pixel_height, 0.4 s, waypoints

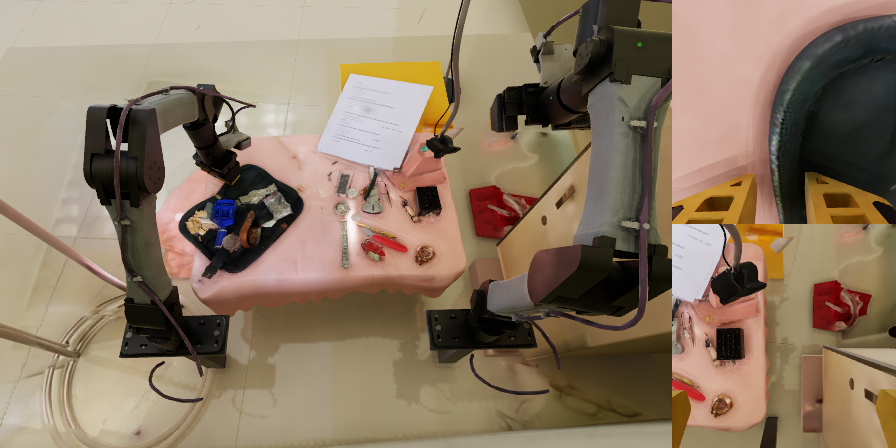R 318 517 469, -1 89 46, 100 -1 3, 93. L -285 821 567, 11 99 -8, 85 -14 -50, 20. Camera 835, -1 88 47, 100 2 0

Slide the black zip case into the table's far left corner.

R531120319 L244187007496511495499
